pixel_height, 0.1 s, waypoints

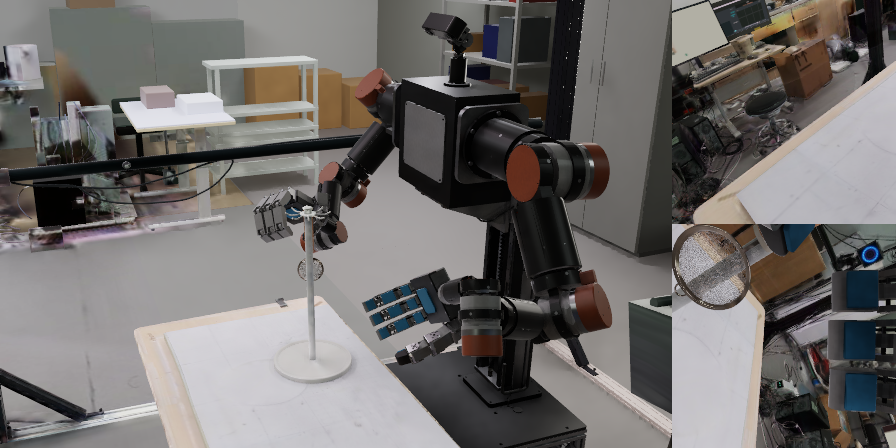R -105 679 1775, 1 62 -78, 93 28 24, 25, tips -100 -67 135, -95 -105 132, -67 -118 126, -43 -136 124. L 112 730 1311, -88 35 -32, -35 -2 94, 145, tips -104 35 147, -157 205 127, -127 221 126, -95 235 127. Camera 1015, 0 34 94, 100 0 0

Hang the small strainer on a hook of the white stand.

R296235337500500500535t500505503i489484508m490484509r491483509 Lm500500500r500500500
